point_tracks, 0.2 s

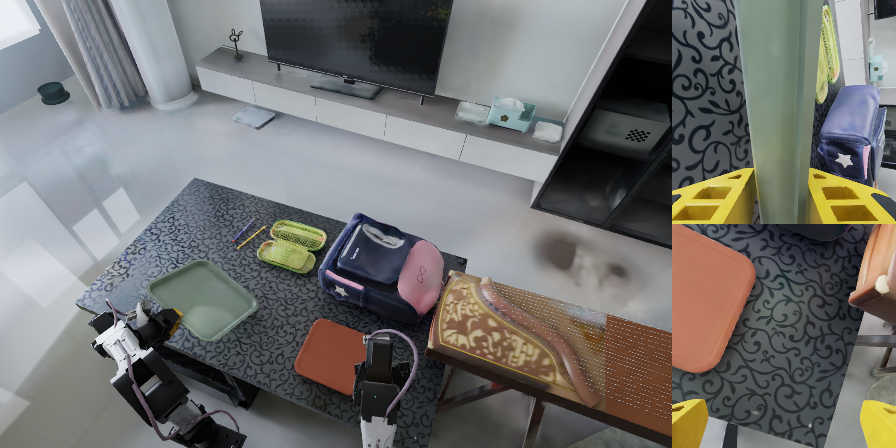R 123 374 958, 22 16 96, 97 -14 -19, 77. L -475 284 1135, 48 -22 85, 44 -78 -45, 22. Camera 1214, 0 -66 -75
0: (379.3, 383.2, 0.843)
1: (365.5, 372.9, 0.968)
2: (403.5, 370.3, 0.949)
10: (141.4, 337.4, 1.033)
11: (179.8, 313.8, 1.126)
12: (176.3, 323.1, 1.144)

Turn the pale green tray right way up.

0: (367.1, 388.7, 0.860)
1: (360.9, 377.6, 0.985)
2: (393.9, 370.9, 0.963)
10: (146.8, 335.6, 1.048)
11: (187.4, 316.3, 1.131)
12: (186.2, 320.2, 1.143)
